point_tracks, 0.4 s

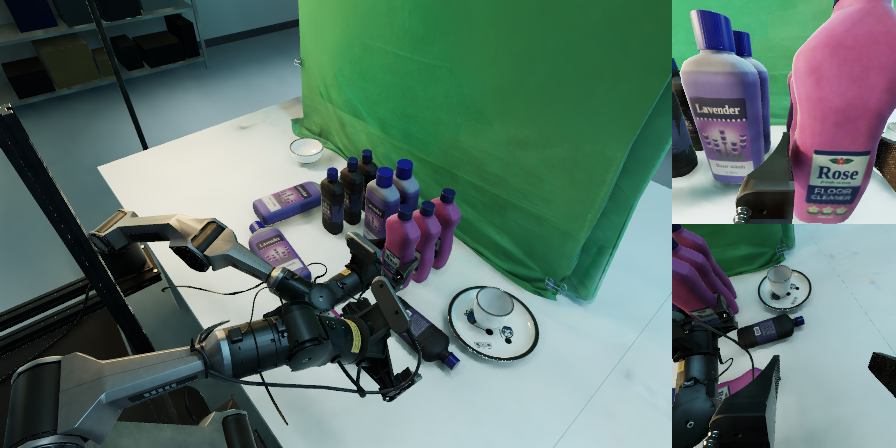R 94 196 633, 62 30 72, 40 67 -63, 98. L 138 63 887, 79 -41 45, 61 53 -58, 79. Camera 771, 0 -73 -68
0: (350.1, 341.9, 0.547)
1: (378.0, 318.3, 0.670)
2: (415.5, 383.3, 0.596)
10: (357.1, 278.5, 0.833)
11: (415.2, 266.1, 0.858)
12: (383.6, 240.2, 0.916)

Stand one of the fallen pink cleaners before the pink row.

0: (350.1, 341.9, 0.547)
1: (377.8, 318.1, 0.671)
2: (415.6, 383.7, 0.596)
10: (357.7, 281.9, 0.848)
11: (407.6, 263.0, 0.886)
12: (389.3, 248.2, 0.919)
